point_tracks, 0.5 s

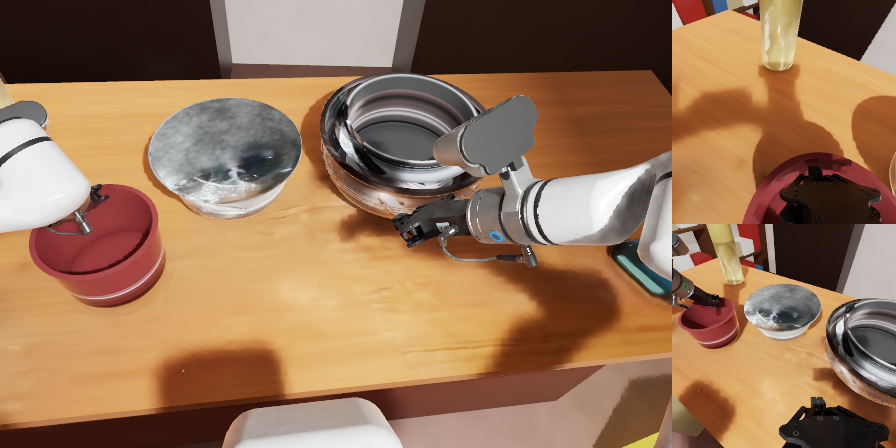R 84 -3 594, -49 4 87, 75 -49 45, 3. L -397 -20 726, -37 11 92, 77 -52 37, 2. Camera 686, 6 -61 -79
0: (471.7, 216.3, 0.489)
1: (395.3, 226.2, 0.589)
2: (407.8, 217.3, 0.599)
10: (68.4, 199.0, 0.615)
11: (87.7, 207.4, 0.730)
12: (73.6, 214.7, 0.721)

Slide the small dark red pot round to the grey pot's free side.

0: (471.8, 216.4, 0.489)
1: (395.3, 226.3, 0.589)
2: (407.9, 217.4, 0.599)
10: (61.4, 163.6, 0.665)
11: (78.9, 167.0, 0.780)
12: (64.2, 170.0, 0.771)
